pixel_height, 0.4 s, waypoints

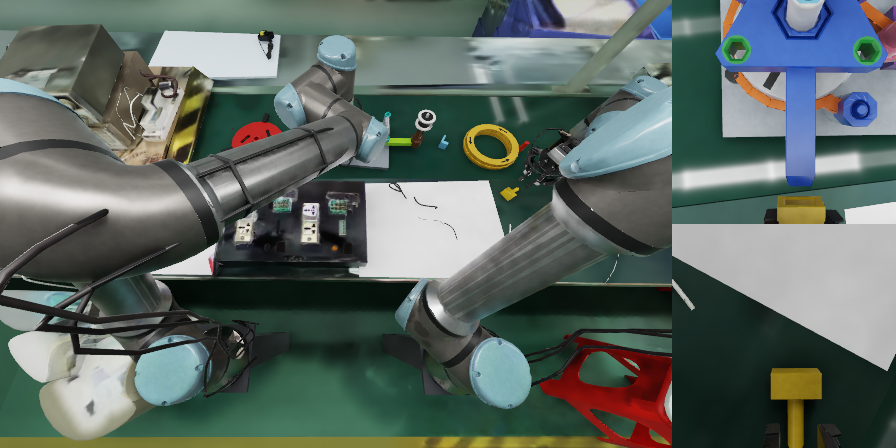R 603 684 427, -14 99 -9, -50 0 86, 24. L 3 635 491, 0 100 -1, 99 0 -12, 26. Camera 753, 0 93 38, 100 0 0

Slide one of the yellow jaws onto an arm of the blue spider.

R527181068500500500500 L337152119500500500474
